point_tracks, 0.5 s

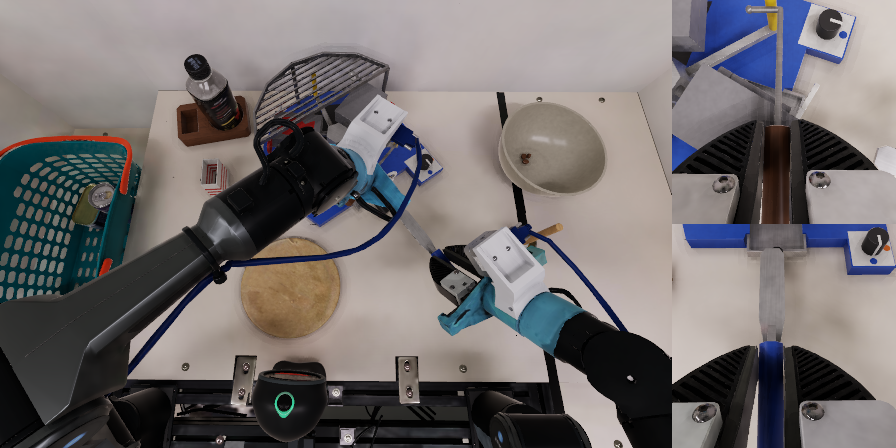R 170 56 486, -37 -31 88, 82 -55 15, 15. L 56 -80 516, 32 -15 94, 80 57 -18, 15. Camera 588, 0 -30 -95
0: (511.1, 299.8, 0.381)
1: (436.2, 266.4, 0.484)
2: (453.6, 253.5, 0.489)
10: (349.3, 175.7, 0.403)
11: (378.3, 181.2, 0.513)
12: (360.9, 169.7, 0.519)

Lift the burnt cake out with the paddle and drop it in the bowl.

0: (512.6, 299.2, 0.382)
1: (441.2, 262.8, 0.485)
2: (451.1, 255.6, 0.488)
10: (357.2, 164.0, 0.405)
11: (379.8, 166.6, 0.516)
12: (369.6, 160.6, 0.519)
